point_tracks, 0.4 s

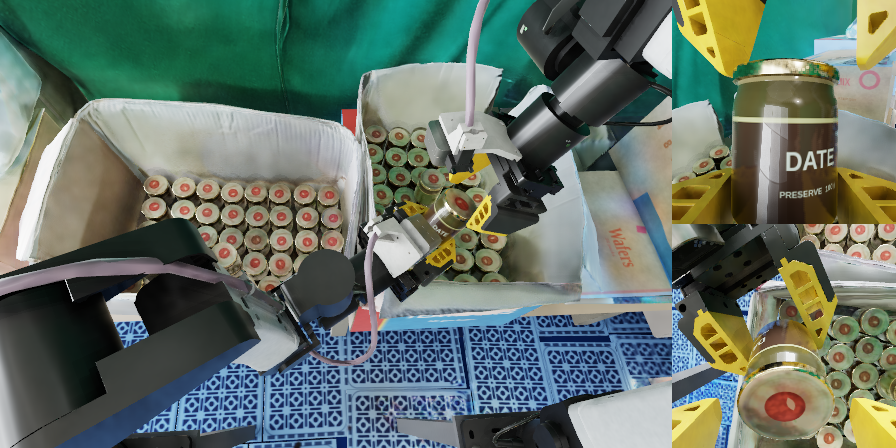R 157 -31 432, -42 54 73, -12 -83 54, 63. L 129 7 482, 83 -51 23, 56 77 -30, 47. Camera 888, 3 -46 -89
0: (554.7, 122.9, 0.344)
1: (479.9, 227.4, 0.410)
2: (457.4, 171.6, 0.455)
10: (359.7, 279.4, 0.454)
11: (450.0, 249.5, 0.472)
12: (417.3, 210.3, 0.492)

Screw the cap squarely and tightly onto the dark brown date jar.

0: (545.3, 128.6, 0.355)
1: (474.7, 229.5, 0.419)
2: (453.9, 178.9, 0.464)
10: (359.7, 279.3, 0.454)
11: (438.8, 236.0, 0.478)
12: (427.9, 223.0, 0.485)
